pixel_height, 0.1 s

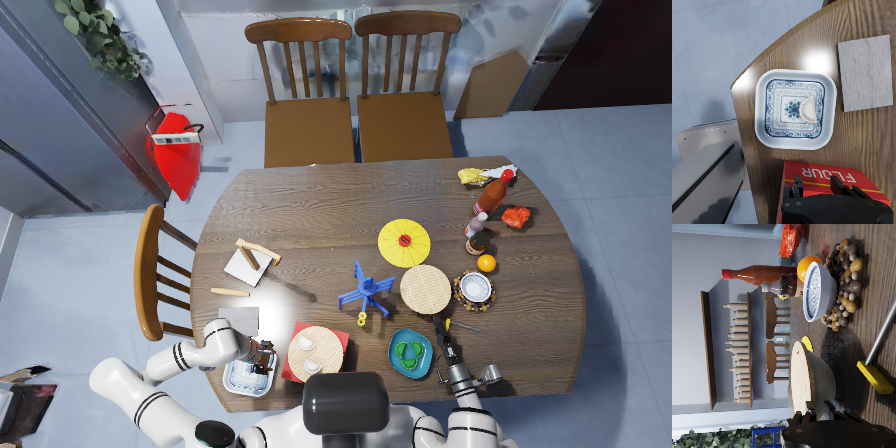R 288 1236 230, -26 11 96, 3 99 -11, 18. L -206 1166 113, 16 99 -4, 12 2 99, 42. Camera 1302, -2 91 41, 100 2 0

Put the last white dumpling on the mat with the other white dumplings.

R437322065500500500499 L262359118501494506499
